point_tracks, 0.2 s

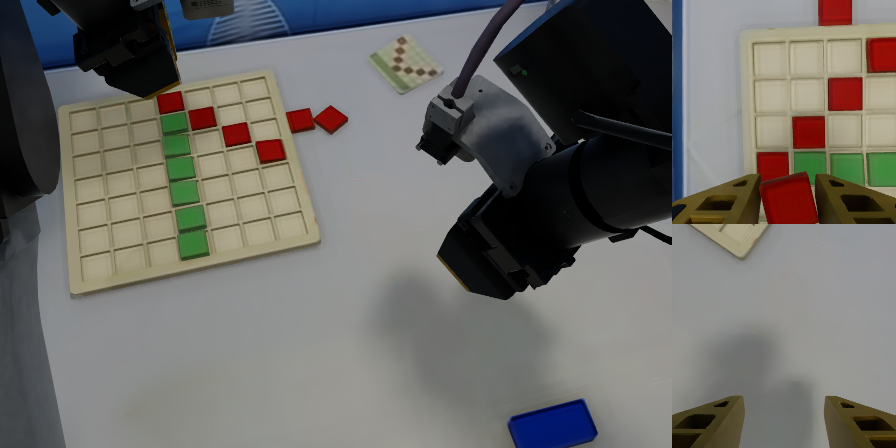R 104 6 541, -38 22 90, 64 -63 43, 40. L -151 -141 663, 37 40 84, 23 83 -50, 26. Camera 546, 0 -55 -84
0: (594.1, 189.9, 0.433)
1: (455.8, 260.1, 0.528)
2: (502.3, 207.0, 0.554)
10: (77.3, -26.1, 0.562)
11: (169.6, 84.5, 0.651)
12: (163.4, 47.3, 0.674)

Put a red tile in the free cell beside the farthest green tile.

0: (594.0, 189.6, 0.433)
1: (455.7, 260.0, 0.528)
2: (502.4, 206.8, 0.554)
10: (40.3, -19.5, 0.563)
11: (136.7, 82.1, 0.656)
12: (138.6, 64.4, 0.666)
